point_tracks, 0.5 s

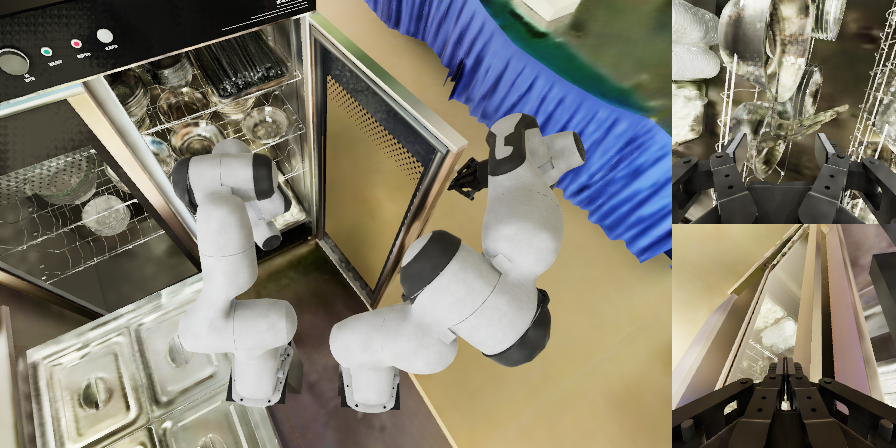R 330 -112 1006, -56 16 81, -24 91 -34, 1. L -373 -111 1380, -50 -53 69, -31 -63 -71, 61. Camera 1259, 2 -48 -88
0: (489.3, 173.3, 0.908)
1: (451.5, 181.6, 1.009)
2: (450.5, 188.1, 1.002)
10: (251.2, 211.2, 1.297)
11: (235.8, 188.6, 1.351)
12: (246.1, 202.8, 1.408)

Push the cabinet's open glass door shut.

0: (474.7, 185.0, 0.889)
1: (436.0, 194.4, 0.986)
2: (435.6, 200.7, 0.978)
10: (246.7, 218.4, 1.221)
11: (226.8, 196.7, 1.272)
12: (239.0, 210.8, 1.330)
